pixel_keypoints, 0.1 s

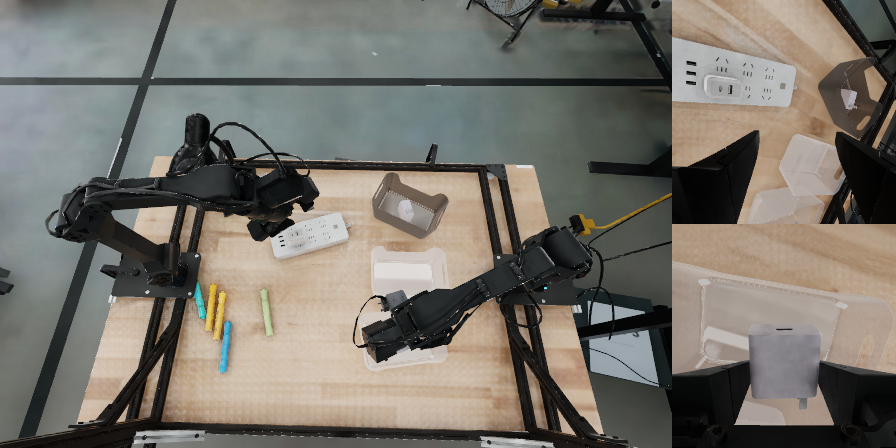R 142 259 791, -6 43 90, -95 24 -18, 51. L -81 -21 791, 45 10 89, 75 -57 -32, 56. Camera 923, 1 -43 -90

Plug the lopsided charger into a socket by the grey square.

R576654483568664480556669490 L431475491476470491455497491
